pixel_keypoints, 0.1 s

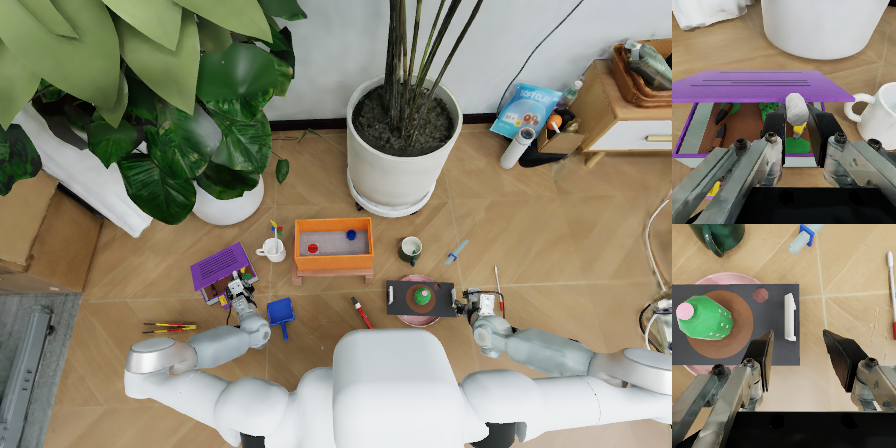R 448 274 1313, 4 -10 99, 100 3 -3, 44. L -377 196 1396, -40 -51 76, 88 -44 17, 16. Camera 1506, -2 -41 -91

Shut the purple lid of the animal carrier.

R636632500615614500636615500 L411618520407584515400589517
